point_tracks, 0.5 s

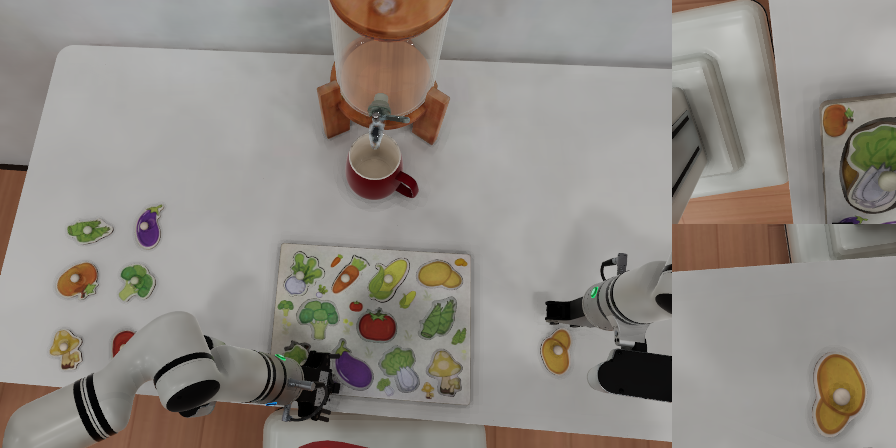R 330 137 773, 5 28 96, -99 -11 8, 23. L -6 239 786, 44 32 84, 18 -95 26, 0. Camera 836, -5 -28 -96
0: (601.1, 308.4, 0.658)
1: (581.1, 320.9, 0.771)
2: (550.6, 317.2, 0.775)
10: (289.7, 381.6, 0.685)
11: (333.1, 380.3, 0.789)
12: (330.7, 394.4, 0.783)

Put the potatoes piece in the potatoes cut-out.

0: (596.2, 342.0, 0.661)
1: (578.8, 349.8, 0.774)
2: (544.8, 345.5, 0.778)
